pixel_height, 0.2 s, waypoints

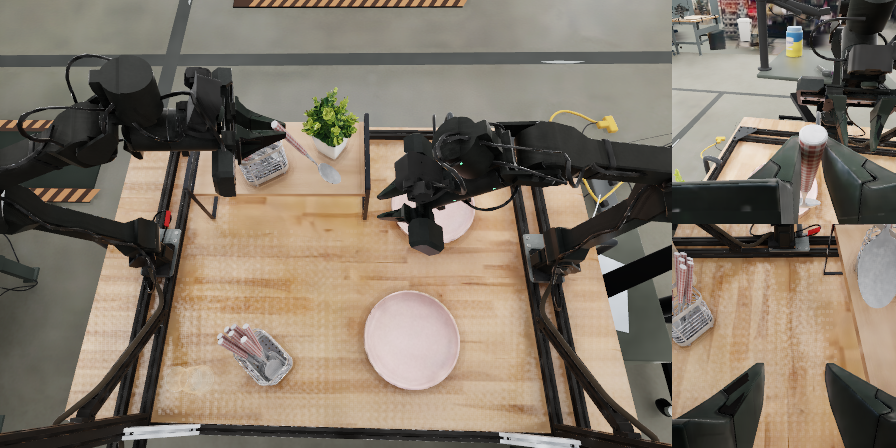R 70 582 271, -75 66 2, 2 0 100, 32. L -94 469 340, 97 19 12, 13 -3 -99, 11. Camera 910, -2 92 38, 100 2 0

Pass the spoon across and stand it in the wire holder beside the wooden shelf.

R394203339500500500501 L233096481498483500489
